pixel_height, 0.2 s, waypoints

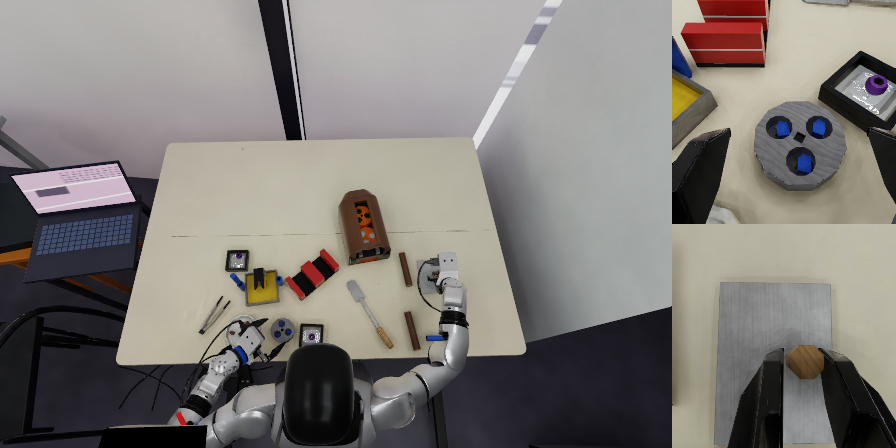R 312 1039 326, 0 81 59, 100 -3 4, 20. L -180 1011 148, 66 47 59, 66 0 -75, 79. Camera 1069, 0 90 43, 100 0 0

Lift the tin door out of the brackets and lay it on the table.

R438274029500500500516 L274332058500500500501
